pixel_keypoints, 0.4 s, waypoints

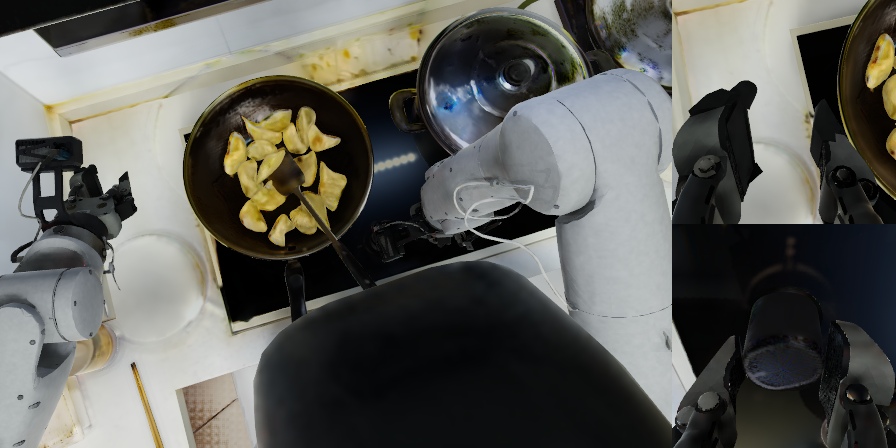R 181 2 981, 0 19 98, -32 -93 18, 46. L -323 -61 725, -7 -61 79, 100 -9 2, 29. Camera 995, 0 -18 -98

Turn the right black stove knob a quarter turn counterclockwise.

R604483500595508504588496495 L251514499297435500260440500
